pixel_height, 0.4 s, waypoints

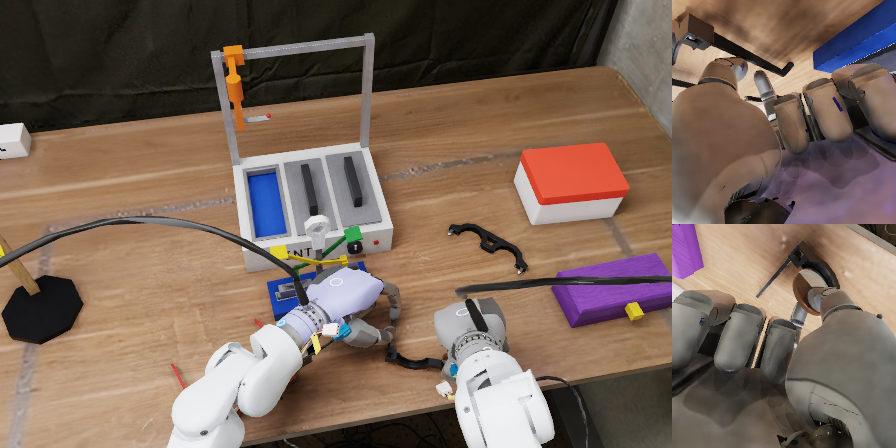R 176 830 392, 28 96 3, -22 9 -97, 3, tips -55 -155 225, -54 -164 225, -30 -142 132, -9 -144 128, 10 -152 121. L 90 851 458, 48 87 4, 18 -14 97, 10, tips -51 163 211, -51 183 214, -25 158 120, -4 160 116, 15 165 107. Camera 885, 0 79 61, 100 0 0

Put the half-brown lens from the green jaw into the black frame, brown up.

R458358054500500500497t500500500i500500500 L394323035500500500499t500499500
